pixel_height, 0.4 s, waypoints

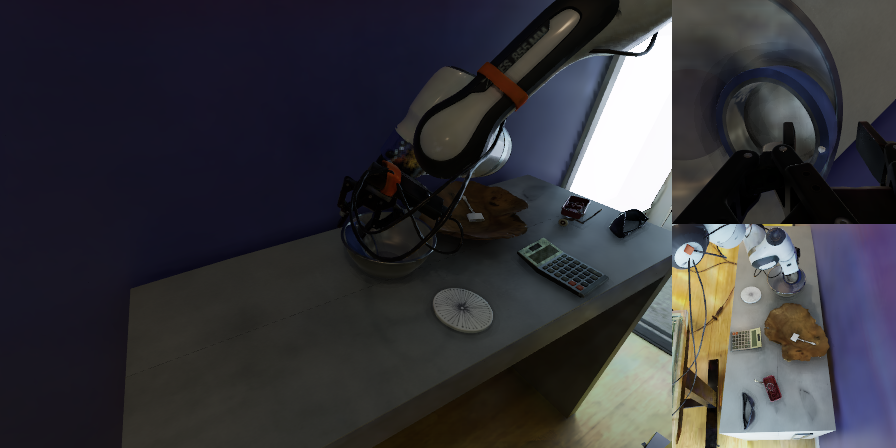R 29 373 574, -50 87 5, -86 -50 8, 50. Camera 458, -1 53 85, 100 1 0

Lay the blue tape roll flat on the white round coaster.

R351229086500498500499
